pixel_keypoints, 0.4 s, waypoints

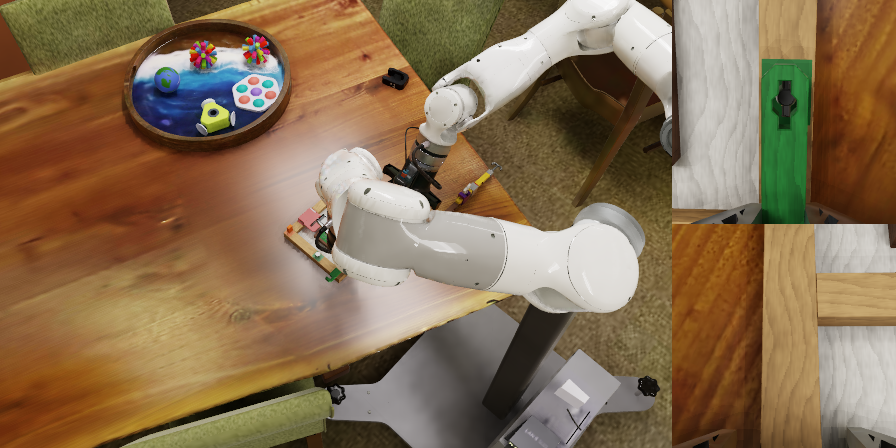R 133 -11 1383, -34 76 56, -73 -58 35, 38. L 20 80 1301, 0 51 86, 73 58 -35, 13. Camera 1204, 0 -51 -86

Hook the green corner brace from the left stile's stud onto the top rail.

R580430502567504503550484501 L510514500513560502506552498
